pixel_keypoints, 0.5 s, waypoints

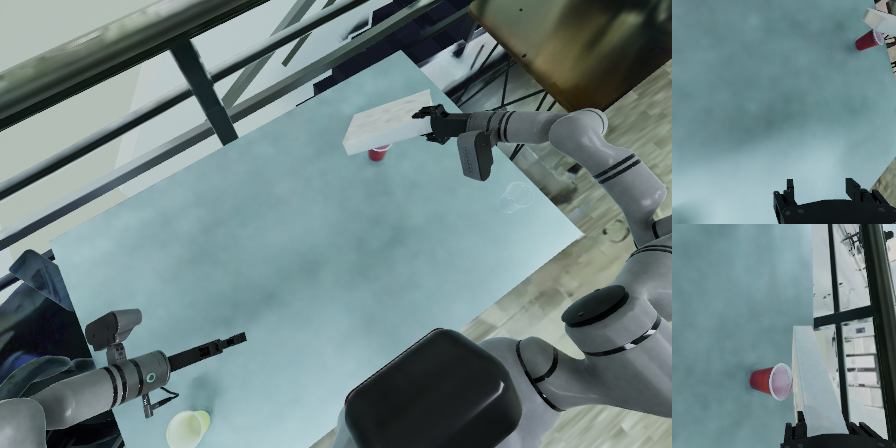R 202 -235 768, -59 -26 76, -40 -73 -56, 40. L -214 232 639, 51 1 86, 80 -38 -47, 64. Camera 855, 0 -34 -94

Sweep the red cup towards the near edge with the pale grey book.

R676400476622402458621391487 L334709500405671502380683498
